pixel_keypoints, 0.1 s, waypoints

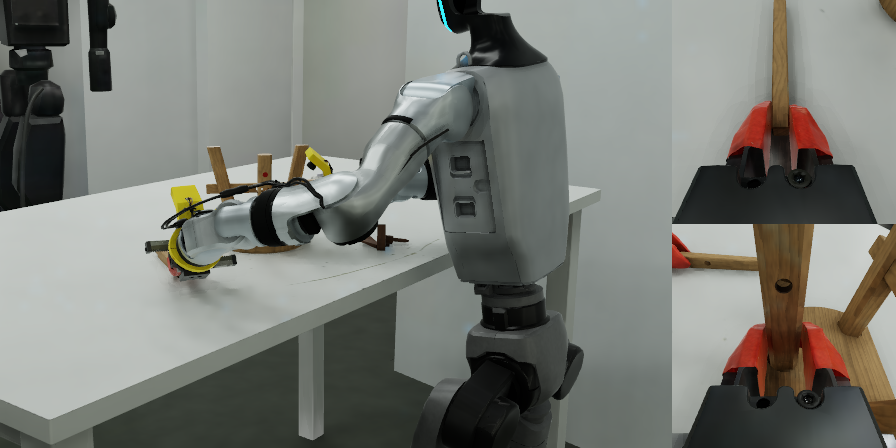R -107 -9 1359, -96 26 -7, -18 -41 89, 19. L -216 60 1232, -36 30 88, 91 -9 40, 10. Camera 352, 1 -97 -23

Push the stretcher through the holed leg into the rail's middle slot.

R505461499430495506430488494 L364531500353566498339570502
